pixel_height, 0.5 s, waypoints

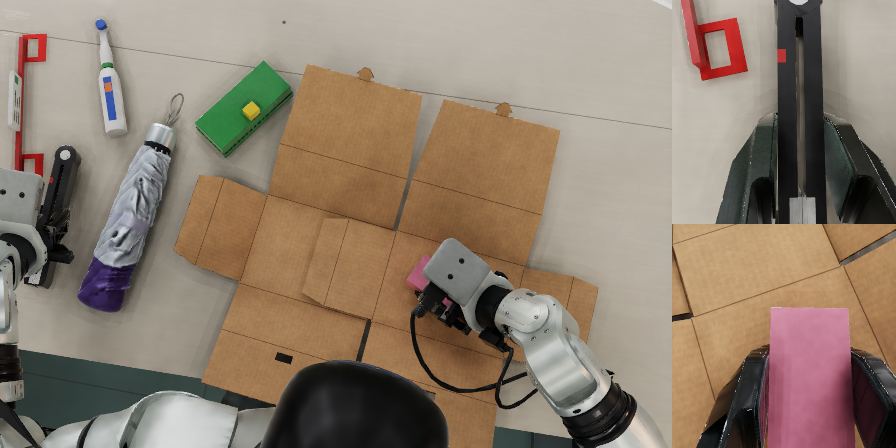R 112 889 130, -51 78 37, 60 0 80, 37. L -336 899 214, 9 78 62, 99 1 -15, 23. Camera 922, 0 98 22, 100 0 0

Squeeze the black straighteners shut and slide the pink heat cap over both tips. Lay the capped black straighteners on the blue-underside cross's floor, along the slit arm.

R432261074484502528463 L073207084523519506483
